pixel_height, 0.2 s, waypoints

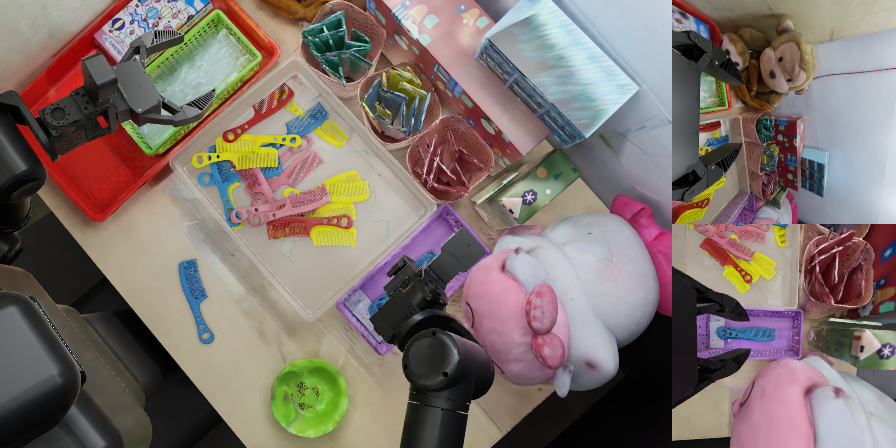R 140 1141 -1, 18 97 18, 71 -1 -71, 48. L -197 1036 332, 82 29 49, 51 -1 -86, 94. Camera 1262, 0 100 8, 100 0 0

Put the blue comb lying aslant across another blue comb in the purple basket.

R409292146500499500501
